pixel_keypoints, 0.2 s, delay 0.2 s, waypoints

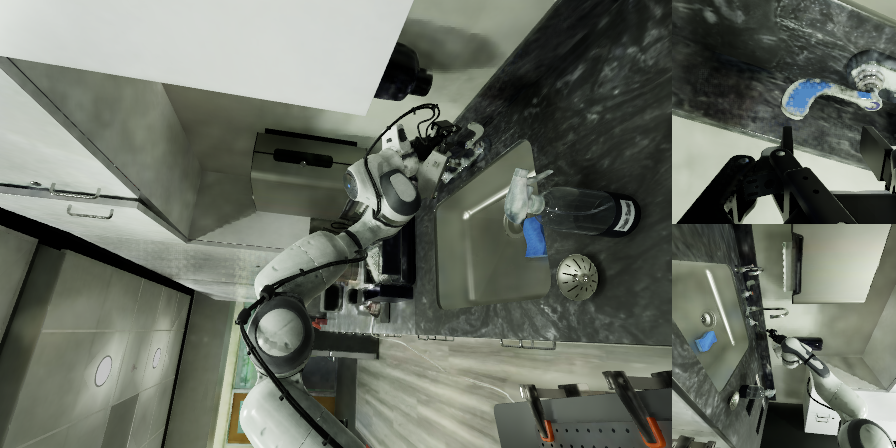R 316 -234 870, 83 -41 38, -5 62 79, 55. Camera 555, -98 -11 -14

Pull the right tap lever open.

R589372503626334503618366496
